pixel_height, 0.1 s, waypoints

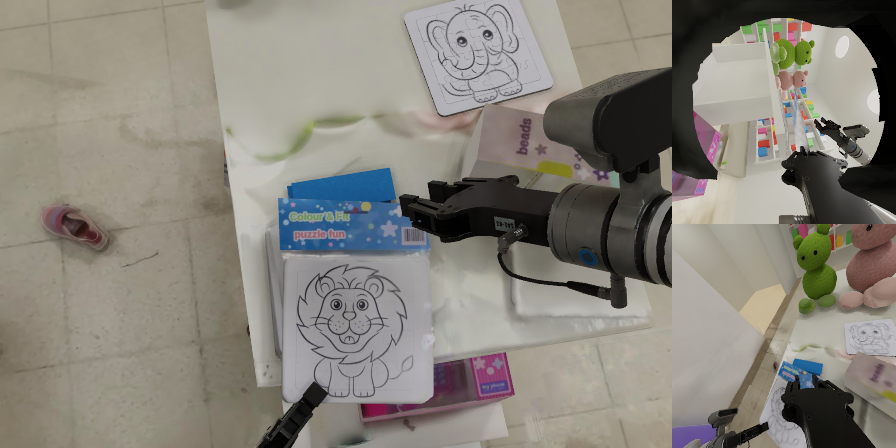R 77 592 210, -62 69 36, 76 41 51, 30. L -19 714 62, 64 -7 77, 5 -99 -14, 3. Camera 749, 0 95 30, 100 0 0

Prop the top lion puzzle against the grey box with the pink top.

R463192194496484513501 L305390067518515506497
